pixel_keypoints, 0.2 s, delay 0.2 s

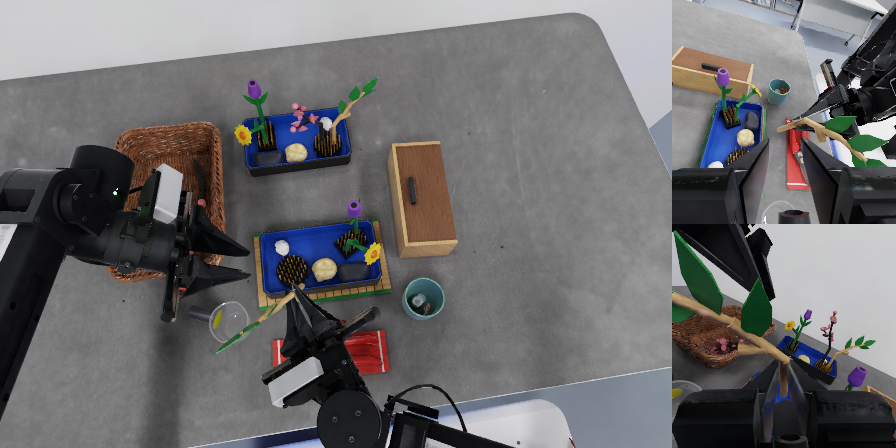R -54 91 565, -46 -79 41, 82 -55 -16, 7. L -118 49 531, 85 24 47, 10 80 -59, 29. Camera 743, 0 -36 -93

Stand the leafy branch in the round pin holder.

R479720517449593528462584532 L292528601391563593389511583
